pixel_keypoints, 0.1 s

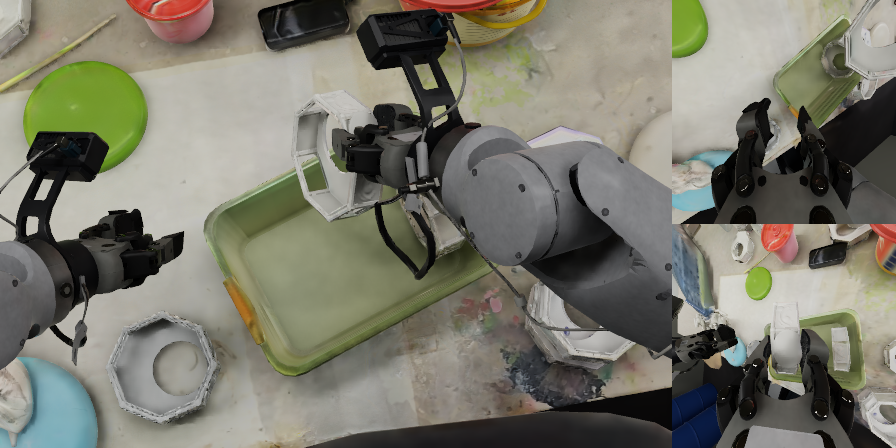R 20 -81 810, -53 -27 80, 84 -21 49, 38. L -176 17 860, 45 -21 87, 89 5 -45, 34. Camera 1027, 0 -25 -97

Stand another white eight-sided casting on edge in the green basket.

R604419499521384517539377492 L226611503333571508284560506
